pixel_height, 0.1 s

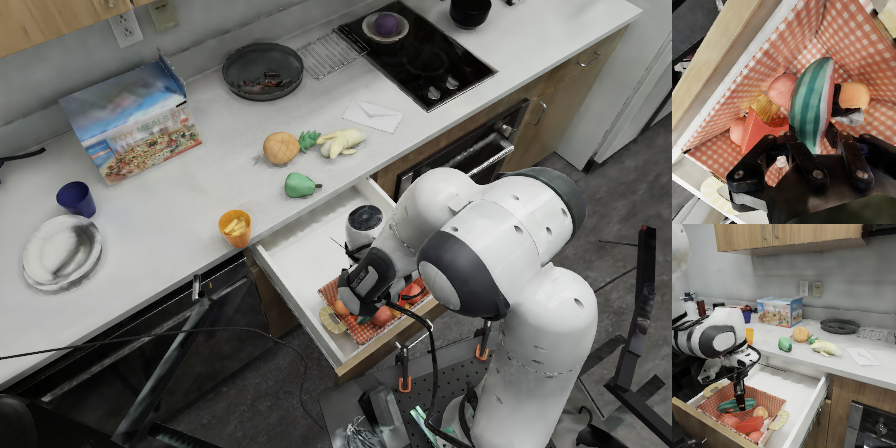R 88 1121 521, 9 100 1, -99 9 14, 44. Camera 1239, 0 84 54, 100 0 0

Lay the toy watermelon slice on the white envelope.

R376277201500496502460
